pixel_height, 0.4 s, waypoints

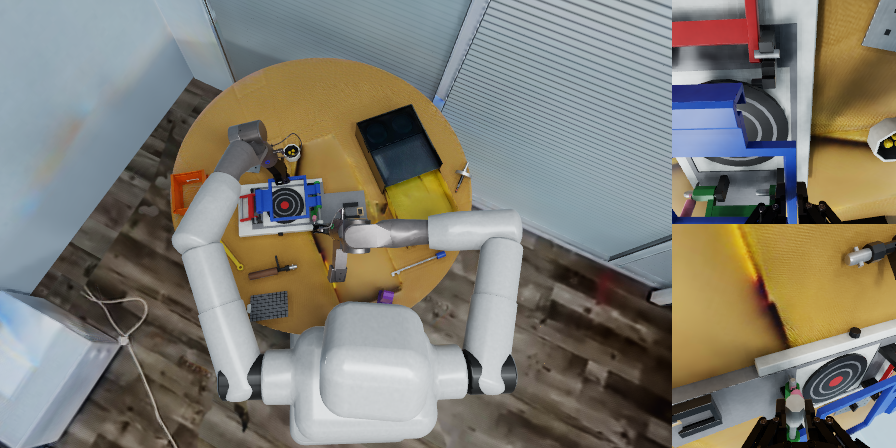R -45 1136 365, -36 86 37, -93 -35 -9, 16. L -154 1135 523, 26 97 2, -9 1 100, 9. Camera 1227, 0 95 31, 100 0 0

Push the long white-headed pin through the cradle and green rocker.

R320218093501501500484 L287179092500500500491
